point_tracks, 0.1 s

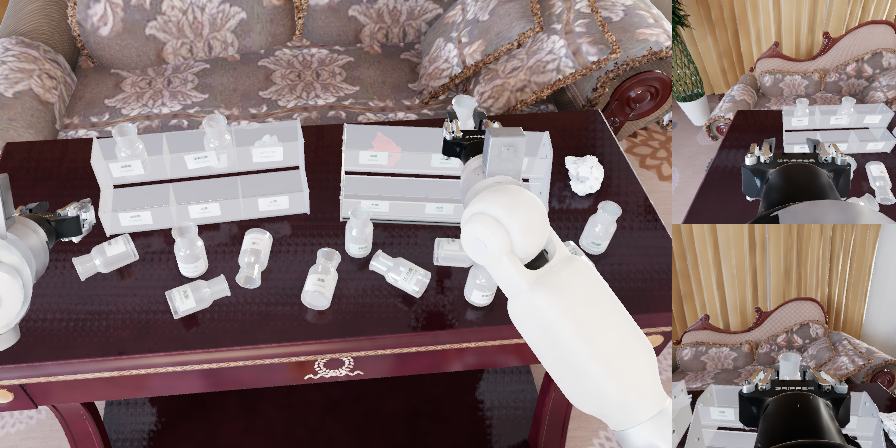R 191 -171 982, -3 -60 80, 100 -1 2, 31. L -354 -26 855, -9 -29 95, 99 -8 7, 54. Camera 838, 1 -65 -76
0: (478.3, 152.1, 0.887)
1: (445.6, 111.2, 0.982)
2: (479.3, 111.0, 0.983)
10: (35.4, 232.2, 0.741)
11: (95.4, 202.2, 0.858)
12: (38.1, 206.5, 0.853)

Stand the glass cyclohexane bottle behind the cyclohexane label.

0: (470.3, 137.6, 0.904)
1: (449.2, 98.8, 1.000)
2: (462.3, 98.8, 1.000)
10: (35.4, 232.3, 0.742)
11: (95.7, 202.3, 0.858)
12: (37.9, 206.5, 0.853)
